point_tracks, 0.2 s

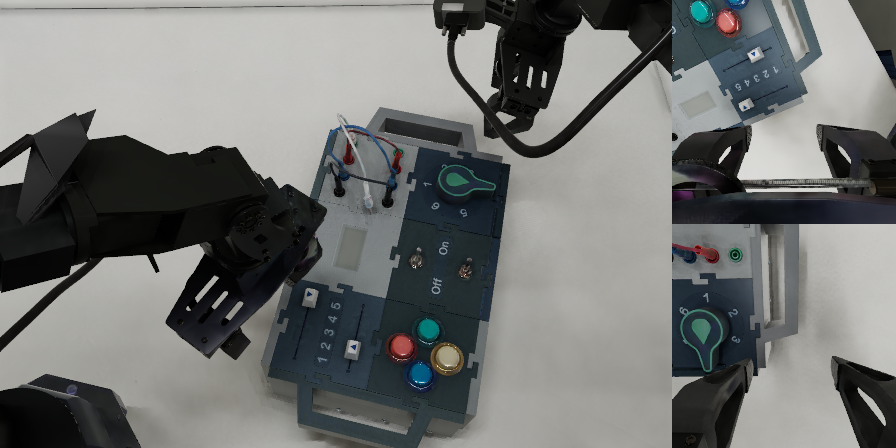R 186 -139 744, -18 43 89, 25 -85 46, 66. L -65 75 596, 1 45 89, -61 71 -36, 65. Camera 741, 0 -46 -89
0: (549.6, 28.0, 0.638)
1: (494.8, 130.9, 0.724)
2: (505.0, 73.2, 0.764)
10: (247.6, 251.2, 0.489)
11: (233.2, 342.3, 0.581)
12: (293.7, 271.8, 0.611)

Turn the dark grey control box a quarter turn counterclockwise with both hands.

0: (555.5, 22.0, 0.628)
1: (497.3, 125.9, 0.716)
2: (507.7, 66.9, 0.754)
10: (239.4, 243.4, 0.492)
11: (223.9, 335.2, 0.584)
12: (286.9, 266.5, 0.614)
